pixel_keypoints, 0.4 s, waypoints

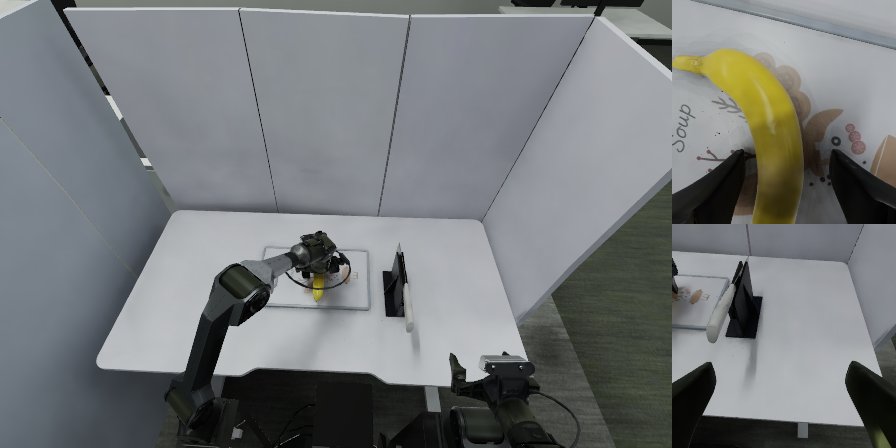R 295 278 655, 1 -30 95, 100 -3 -2, 100. L -52 154 1018, -6 45 89, 98 -14 14, 63. Camera 912, 0 -65 -76

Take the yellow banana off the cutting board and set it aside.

L484554513490572509476575514
